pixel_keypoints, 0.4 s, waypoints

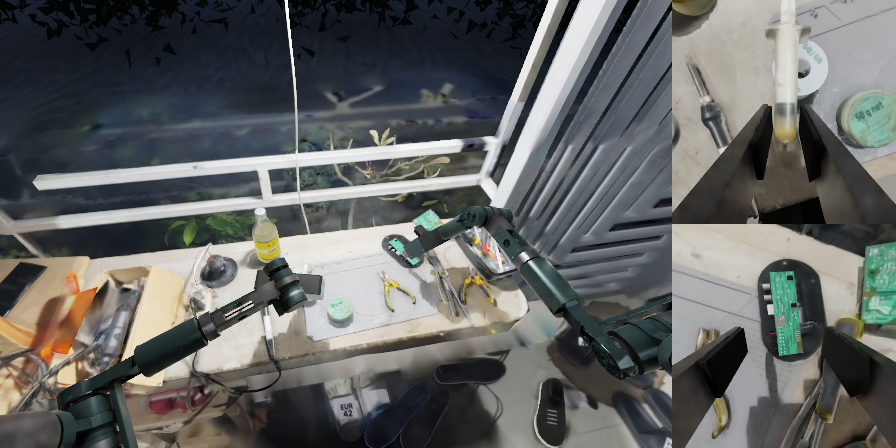R 242 77 976, -25 33 91, 86 -37 37, 64. L -101 188 860, 4 37 93, 99 7 -7, 21. Base. Camera 820, 0 -71 -71

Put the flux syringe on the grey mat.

R600520500567547498590528502 L467572528485595513476587524 B500500500
